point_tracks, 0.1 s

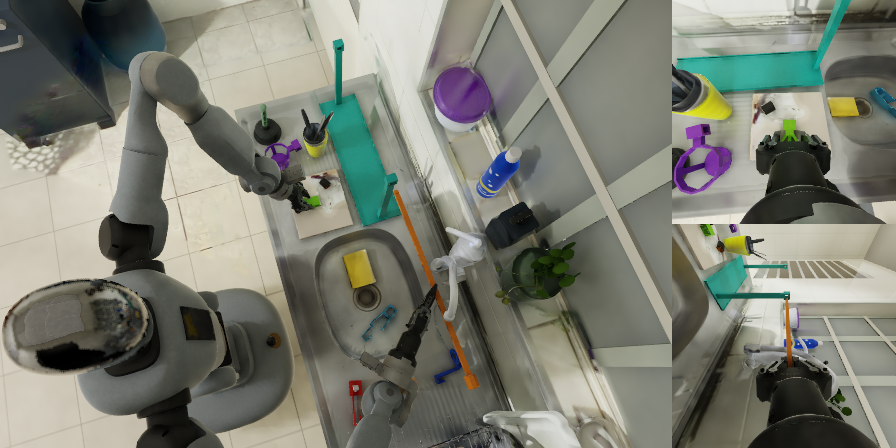R 235 155 1135, 45 -86 25, -1 -29 -96, 12. L -82 -69 1492, 38 20 90, 24 92 -30, 39. Camera 1444, 0 -29 -96
0: (413.4, 333.8, 1.105)
1: (432.3, 289.2, 1.151)
2: (434.9, 287.2, 1.120)
10: (292.4, 192.6, 1.383)
11: (312.1, 210.9, 1.483)
12: (308.0, 193.9, 1.501)

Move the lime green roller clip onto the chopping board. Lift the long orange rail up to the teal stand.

0: (413.4, 333.9, 1.105)
1: (432.8, 288.9, 1.145)
2: (434.4, 287.6, 1.125)
10: (285.6, 191.0, 1.368)
11: (308.5, 212.1, 1.462)
12: (303.6, 188.9, 1.485)
